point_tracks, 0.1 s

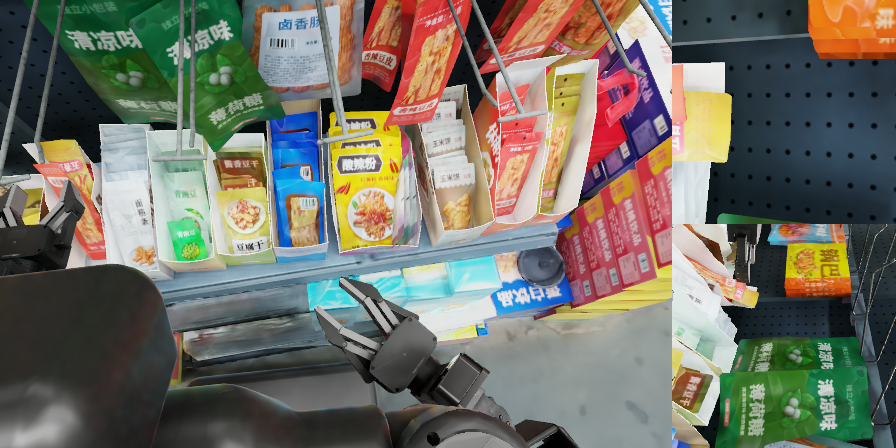R 0 94 523, -77 -60 22, 64 -71 28, 38. L -419 -47 620, -11 -85 51, 99 -10 4, 66. Camera 753, 1 -35 -94
0: (416.0, 368.6, 0.496)
1: (320.6, 320.3, 0.515)
2: (351.5, 283.6, 0.531)
10: (23.7, 266.4, 0.559)
11: (75.9, 188.1, 0.622)
12: (14.6, 194.0, 0.618)

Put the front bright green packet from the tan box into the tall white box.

0: (415.9, 368.7, 0.496)
1: (320.2, 320.6, 0.515)
2: (351.8, 283.2, 0.531)
10: (23.4, 267.3, 0.558)
11: (76.0, 189.0, 0.621)
12: (14.5, 194.9, 0.618)
